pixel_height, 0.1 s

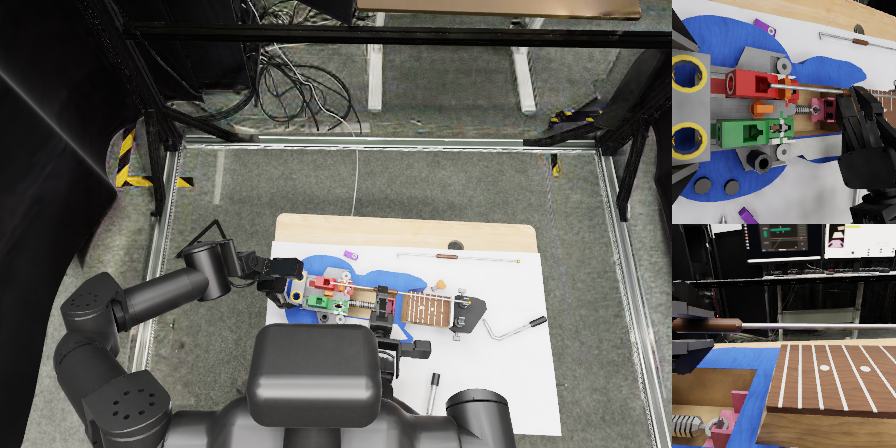R 142 1242 277, 12 37 92, -5 93 -37, 20. L -78 1241 293, 60 79 -8, -14 0 -99, 88. Camera 1364, 2 93 36, 100 -2 0

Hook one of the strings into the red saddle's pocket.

R383294122500501500501 L298288124500500500459
